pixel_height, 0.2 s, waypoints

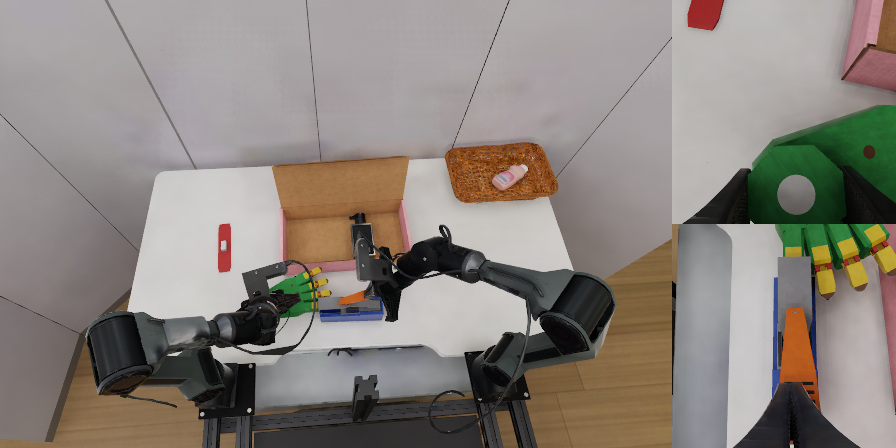R 55 892 310, -48 87 -4, -5 2 100, 0. L -191 943 311, -16 86 48, 95 -1 32, 46. Camera 1051, -2 88 48, 100 2 0

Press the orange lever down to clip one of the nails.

R375295143502501501500 L266302108500500500455
